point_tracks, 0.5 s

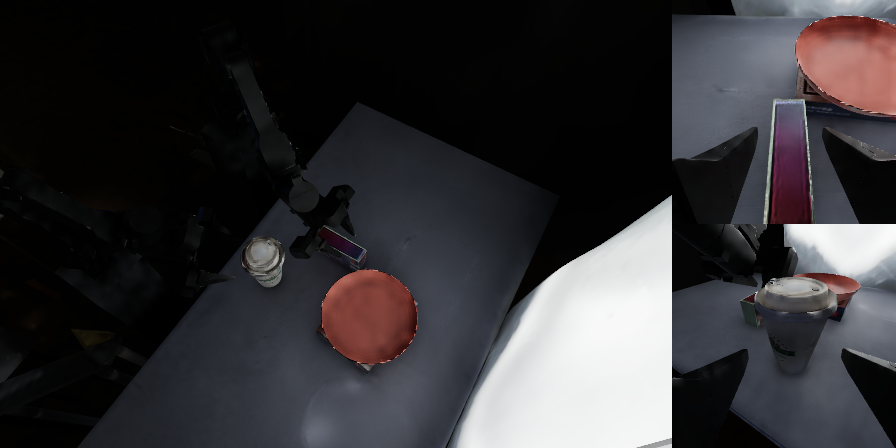R -220 72 934, 94 22 28, -6 88 -47, 86. L 16 41 962, 64 65 41, -52 76 -40, 59. Camera 944, 0 -47 -88
0: (174.0, 246.2, 0.901)
1: (236.8, 235.5, 0.959)
2: (228.1, 281.1, 0.909)
10: (307.1, 205.9, 0.912)
11: (334.1, 256.7, 0.946)
12: (352.4, 228.9, 0.978)

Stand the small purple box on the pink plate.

0: (173.9, 246.1, 0.900)
1: (236.8, 235.4, 0.959)
2: (228.1, 281.1, 0.909)
10: (305.8, 210.6, 0.938)
11: (331.9, 260.1, 0.971)
12: (350.0, 233.1, 1.003)
